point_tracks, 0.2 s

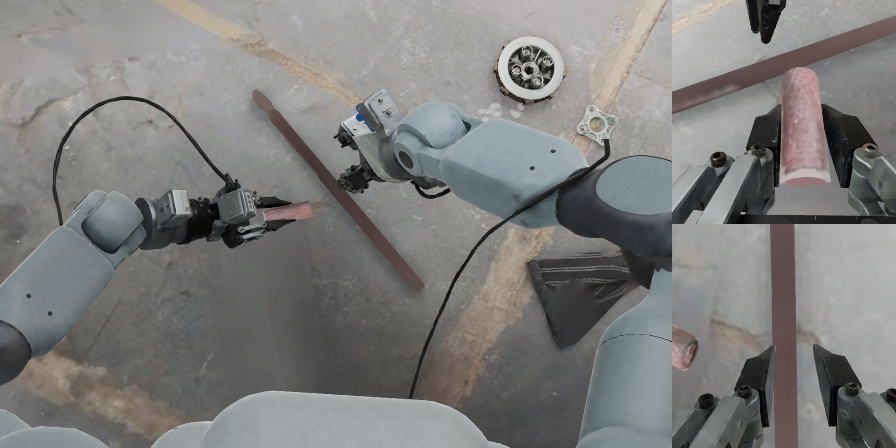R 18 -71 1437, -36 13 92, 74 -57 37, 27. L -76 -18 1413, 81 -7 58, 24 95 -21, 26. Camera 1442, 0 -20 -98
0: (377.8, 164.9, 1.326)
1: (336.6, 187.4, 1.428)
2: (358.0, 171.3, 1.446)
10: (219.9, 218.0, 1.344)
11: (291.1, 226.6, 1.409)
12: (284.4, 198.8, 1.418)

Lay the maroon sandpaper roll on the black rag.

0: (391.6, 189.4, 1.307)
1: (342.3, 207.7, 1.403)
2: (360.4, 187.4, 1.421)
10: (226.0, 222.5, 1.345)
11: (296.1, 232.4, 1.408)
12: (295.2, 219.9, 1.412)
